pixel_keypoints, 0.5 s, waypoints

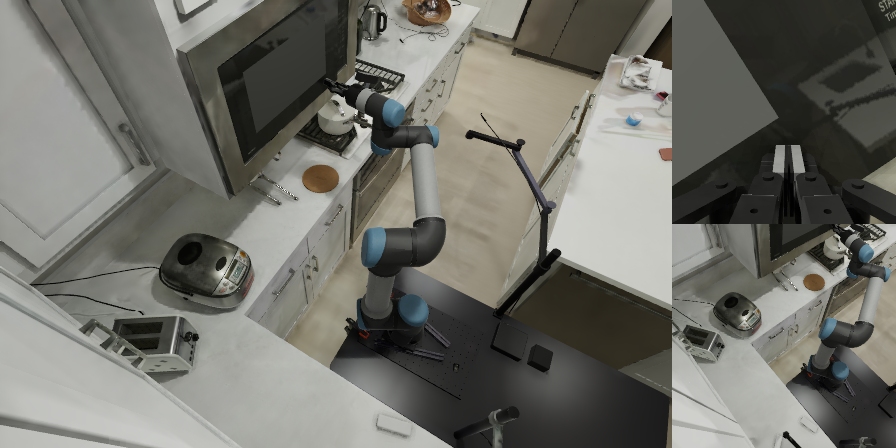R -24 -486 1303, -72 -51 46, 62 -20 76, 1. Camera 1434, 0 -57 -82

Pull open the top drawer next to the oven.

R516307504489288507491289501
